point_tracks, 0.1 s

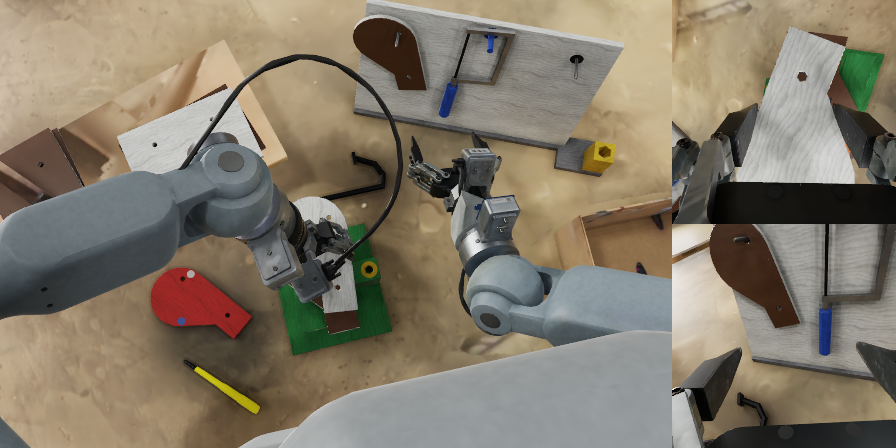R 163 -135 1072, -17 -76 63, 98 -8 17, 95. L -7 63 988, 37 33 87, -86 48 18, 64. Camera 1191, 0 -23 -97
0: (464.8, 193.2, 0.997)
1: (406.1, 138.2, 1.062)
2: (477.9, 133.5, 1.081)
10: (296.0, 242.3, 0.884)
11: (306.0, 282.4, 0.996)
12: (356.7, 254.7, 0.981)

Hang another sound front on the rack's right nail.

0: (485.7, 195.1, 0.955)
1: (402.3, 154.9, 1.006)
2: (471.1, 133.9, 1.049)
10: (287.0, 248.0, 0.868)
11: (322.5, 267.9, 0.978)
12: (348.9, 257.9, 0.960)
